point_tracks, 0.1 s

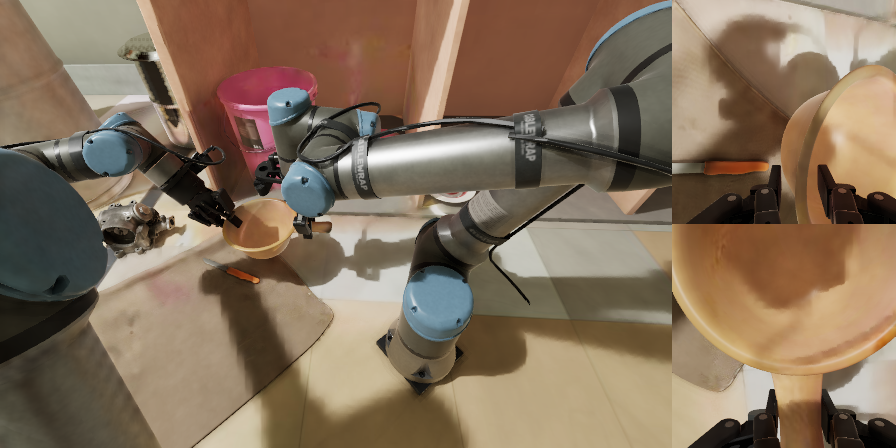R -64 11 740, 4 69 72, 14 -72 68, 35. L -259 3 769, 62 62 48, 77 -35 -53, 34. Camera 692, -3 -69 -72
0: (303.8, 190.4, 0.654)
1: (307.1, 237.3, 0.722)
2: (311.6, 220.5, 0.759)
10: (192.3, 192.9, 0.711)
11: (239.2, 221.2, 0.755)
12: (226.5, 228.7, 0.784)

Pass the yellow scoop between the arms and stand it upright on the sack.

0: (303.8, 190.4, 0.654)
1: (308.6, 231.8, 0.734)
2: (310.2, 225.7, 0.747)
10: (192.3, 192.9, 0.711)
11: (238.8, 221.5, 0.756)
12: (226.8, 228.5, 0.783)
